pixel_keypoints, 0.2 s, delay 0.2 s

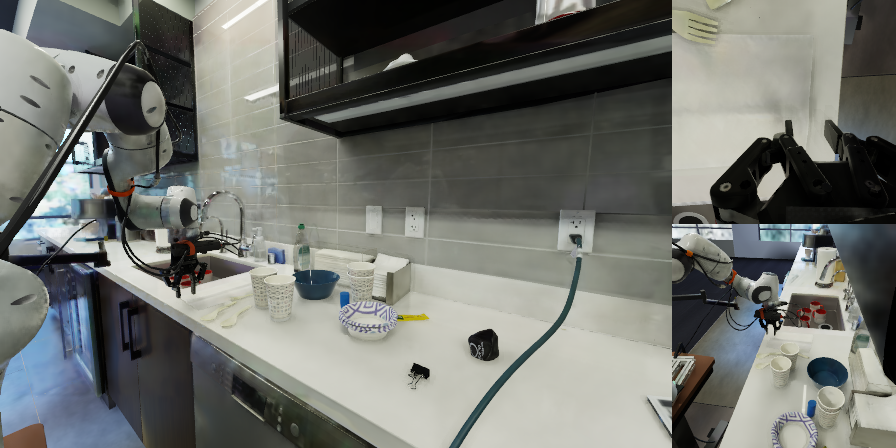R -496 227 848, 0 100 9, -63 7 -78, 38. Camera 347, 0 -99 -10

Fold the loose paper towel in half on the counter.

R350555502359605498343611507
